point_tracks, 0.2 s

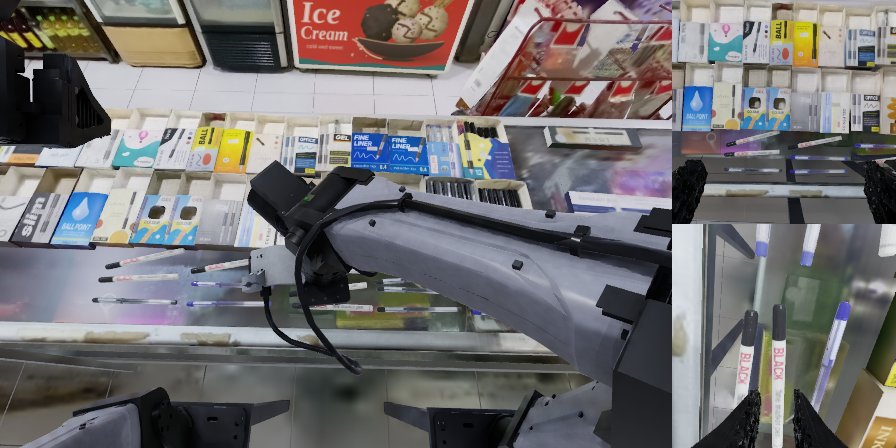R -30 93 519, -12 43 90, -13 -90 41, 22. L -261 -92 301, 1 -4 100, 100 1 -1, 94. Camera 558, 0 -45 -89
0: (324.1, 257.3, 0.411)
1: (318.5, 296.7, 0.510)
2: (315.7, 270.4, 0.528)
10: (-143.6, 63.9, 0.182)
11: (110.8, 123.2, 0.301)
12: (-13.8, 121.7, 0.302)

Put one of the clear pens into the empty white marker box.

0: (321.7, 257.6, 0.416)
1: (317.2, 296.7, 0.515)
2: (314.5, 270.9, 0.532)
